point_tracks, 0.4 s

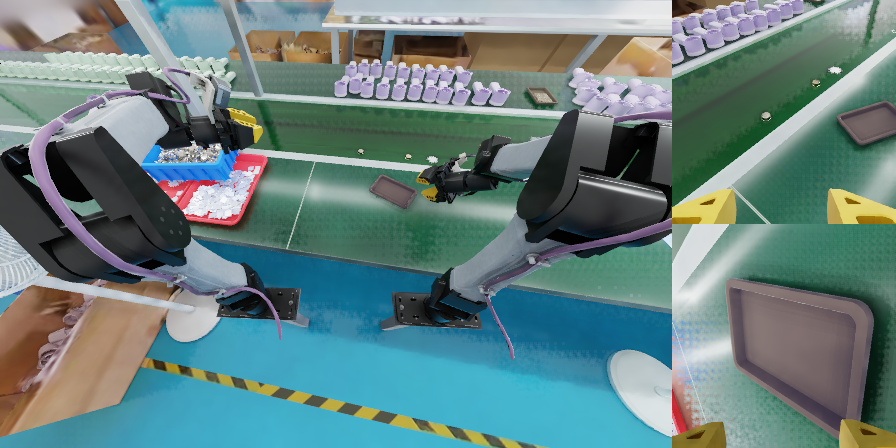R 276 -122 630, -55 -7 83, 57 70 43, 42. L -197 -238 477, 82 -34 46, 54 73 -43, 33. Camera 573, -3 -50 -86
0: (463.3, 181.6, 0.530)
1: (418.8, 178.1, 0.617)
2: (426.1, 193.3, 0.643)
10: (197.4, 131.4, 0.422)
11: (258.4, 131.1, 0.465)
12: (250.4, 119.7, 0.488)

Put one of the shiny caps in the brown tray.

0: (459.4, 149.8, 0.539)
1: (419.5, 160.3, 0.645)
2: (433.2, 171.1, 0.659)
10: (197.4, 131.3, 0.422)
11: (258.4, 131.0, 0.465)
12: (250.4, 119.6, 0.488)
